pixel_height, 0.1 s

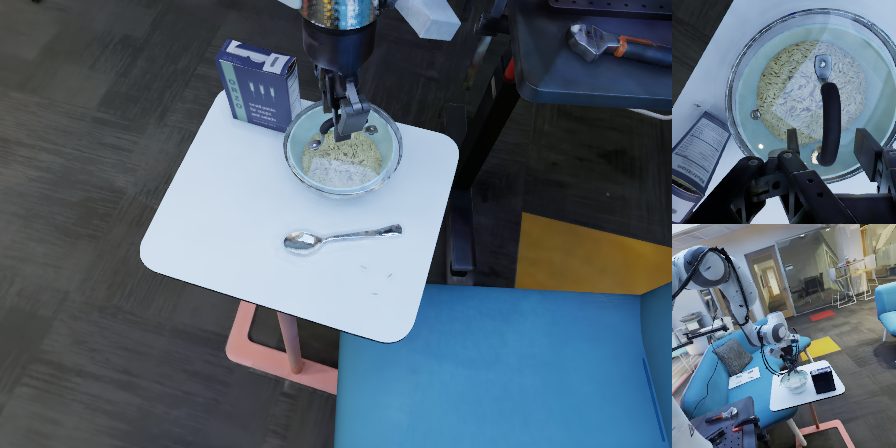R 5 443 374, -1 100 0, 31 0 -95, 43. Camera 573, 1 89 45, 100 -1 0

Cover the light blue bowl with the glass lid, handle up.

R340094178500499499499
